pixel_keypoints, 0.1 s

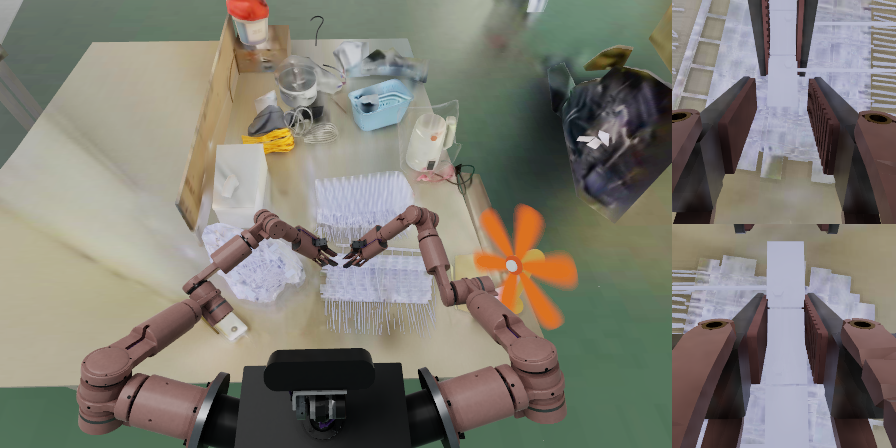R 38 136 1322, -59 50 64, -8 -82 57, 18. L -9 122 1297, 61 42 67, 8 81 -58, 30. Camera 1267, 0 -57 -82

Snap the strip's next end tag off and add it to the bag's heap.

R532534500511562502510552498 L476534499499564497497542502
